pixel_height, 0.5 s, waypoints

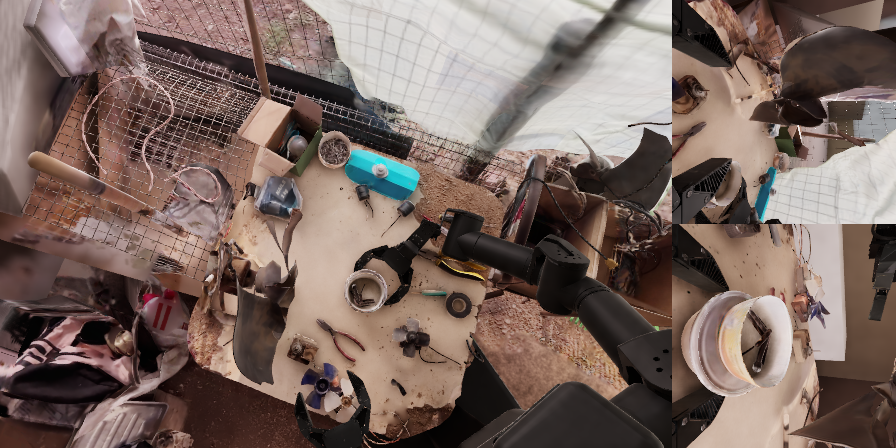R 66 1083 68, -65 34 -68, -72 1 69, 108. L -42 897 -117, -38 26 89, 92 0 39, 108. Camera 1088, -1 97 24, 100 1 0

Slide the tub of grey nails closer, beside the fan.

R372284005518500484501
